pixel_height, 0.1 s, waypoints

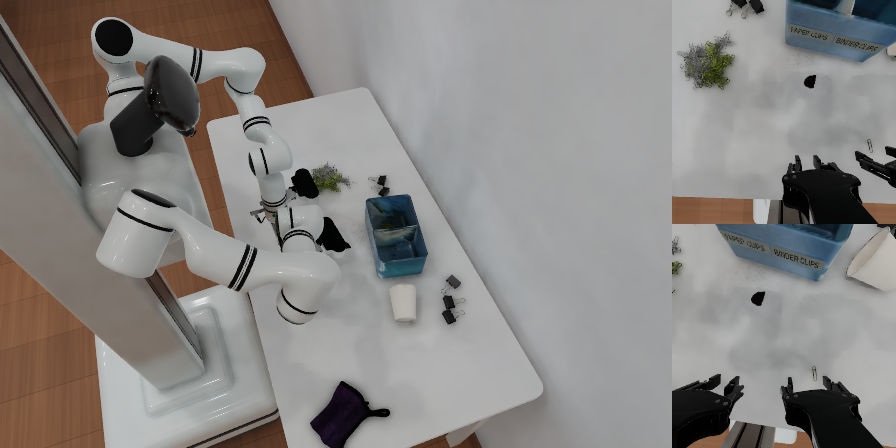R -85 1045 527, -2 100 3, 51 4 -86, 61. L -142 1027 661, 0 100 0, 38 0 -93, 28. Camera 1088, 0 82 58, 100 0 0

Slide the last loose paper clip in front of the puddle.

R303295035501498500501 L283245062499500499499
